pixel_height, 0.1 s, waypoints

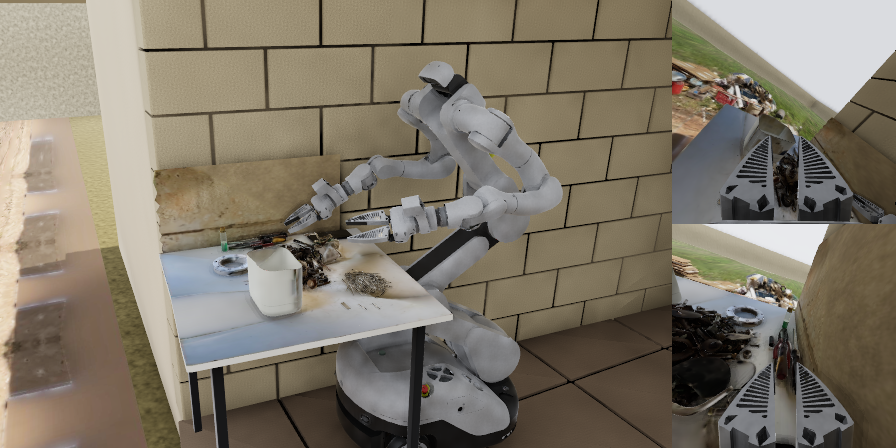R -170 760 2060, -83 51 -20, -38 -28 88, 37. L 45 594 1572, -99 17 2, -8 -56 82, 48. Camera 827, 0 34 94, 100 0 0

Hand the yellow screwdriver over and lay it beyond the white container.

R285234037503503494498 L352230234501501501499
